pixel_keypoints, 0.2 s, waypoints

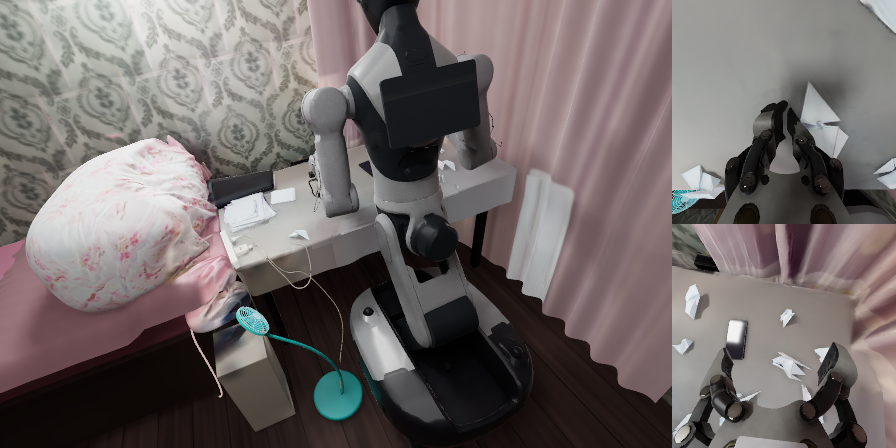R 312 -498 1646, -28 5 96, 87 -41 28, 121. L -35 -103 1591, 5 59 81, 94 -31 16, 0. Camera 915, -14 -77 -62

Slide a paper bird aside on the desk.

L492438501495464501491466501
